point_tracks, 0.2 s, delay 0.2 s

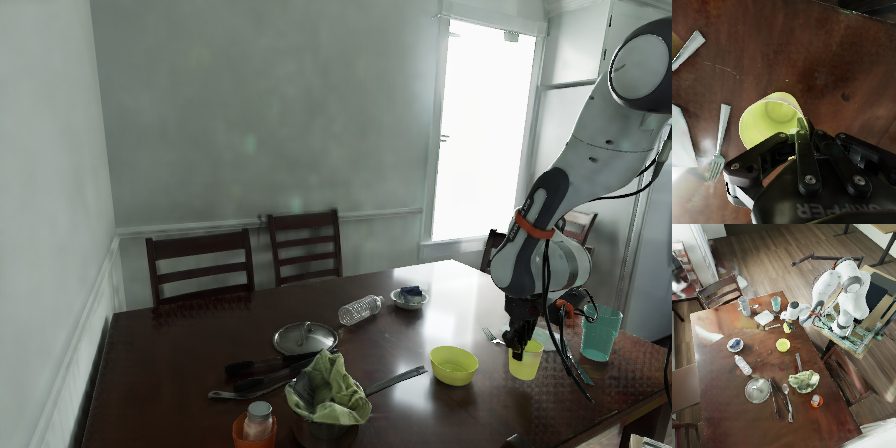R 437 313 879, 7 96 29, -76 24 -60, 5. Camera 580, 3 -98 -22
0: (522.1, 310.3, 0.845)
1: (520.7, 352.5, 0.886)
2: (515.9, 357.1, 0.872)

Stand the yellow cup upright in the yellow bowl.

0: (472.8, 283.6, 0.852)
1: (472.8, 327.2, 0.893)
2: (468.2, 330.5, 0.881)
